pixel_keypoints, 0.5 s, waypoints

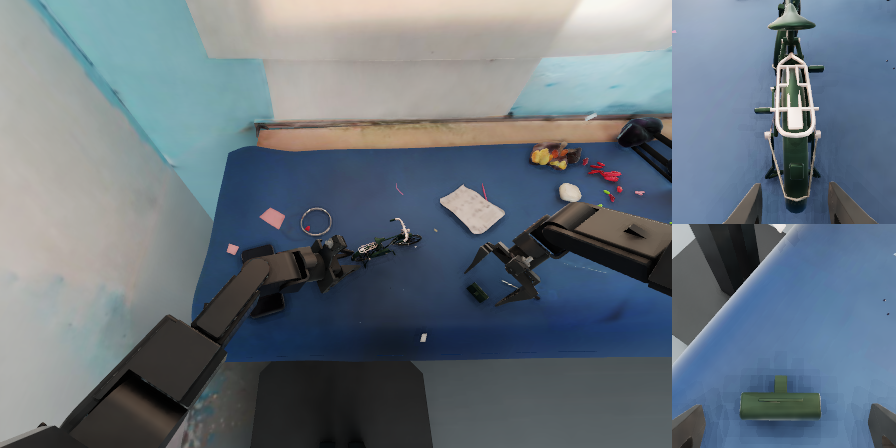R 329 138 604, -59 69 41, -56 -72 40, 85. L 38 86 637, 83 -6 56, 37 81 -46, 35. Base. Camera 624, 0 -50 -87

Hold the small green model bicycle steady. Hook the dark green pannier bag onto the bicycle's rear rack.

R690544510661623512627569507 L471566500520568503511542497 B500500500
